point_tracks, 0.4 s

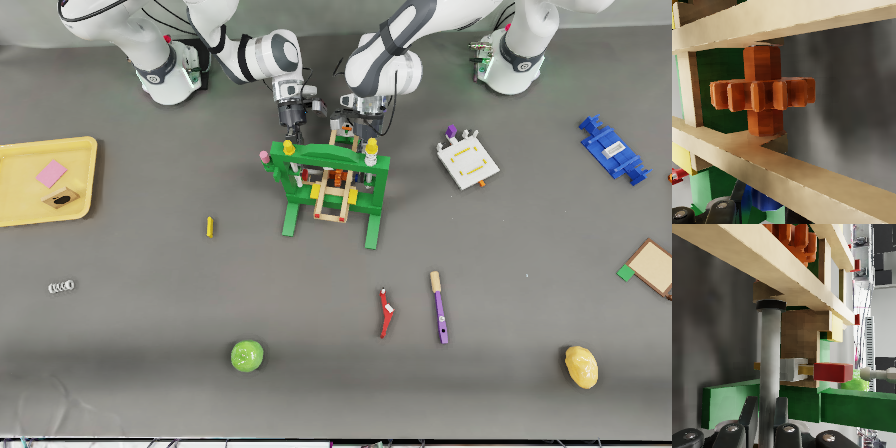R -105 -159 1114, 10 99 9, -10 10 -99, 12. L 74 -130 1096, -7 90 44, 15 -42 89, 22. Camera 1061, -4 -32 -95
0: (293.0, 122.5, 1.102)
1: (299.1, 166.7, 1.130)
2: (296.8, 166.2, 1.098)
10: (367.9, 132.5, 1.043)
11: (363.8, 174.0, 1.115)
12: (362.5, 178.9, 1.077)

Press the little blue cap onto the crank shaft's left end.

0: (296.8, 122.6, 1.100)
1: (303.1, 166.7, 1.122)
2: (301.8, 166.4, 1.102)
10: (360.8, 131.7, 1.044)
11: (356.6, 174.3, 1.106)
12: (355.9, 176.6, 1.088)
